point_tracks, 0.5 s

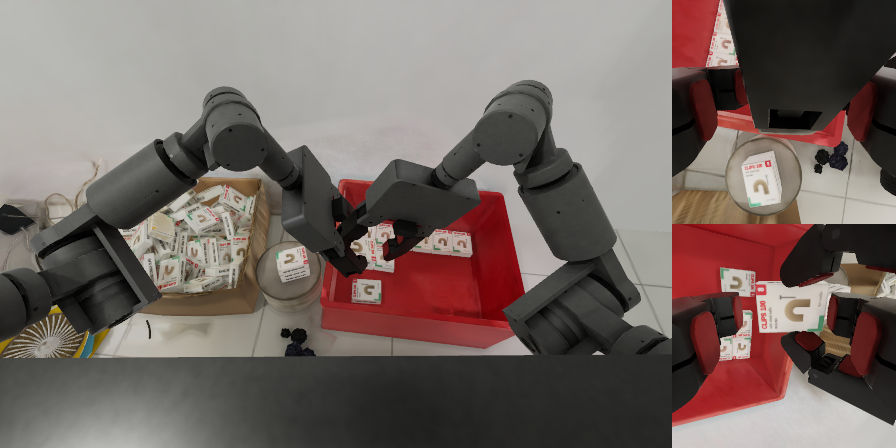R 69 56 766, -38 46 80, -92 -18 -33, 106. L 52 62 772, 45 48 75, 1 84 -54, 40. Base. Camera 968, -1 -57 -82
0: (390.6, 224.8, 0.670)
1: (387.5, 251.6, 0.787)
2: (340.4, 243.2, 0.745)
10: (335.5, 226.1, 0.682)
11: (358.3, 261.1, 0.756)
12: (357.1, 239.1, 0.789)
base: (0.000, 0.000, 0.000)

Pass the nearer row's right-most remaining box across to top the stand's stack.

0: (396.4, 220.9, 0.656)
1: (392.5, 249.1, 0.774)
2: (344.8, 240.2, 0.732)
10: (335.5, 226.1, 0.682)
11: (358.2, 259.2, 0.759)
12: (357.2, 240.8, 0.786)
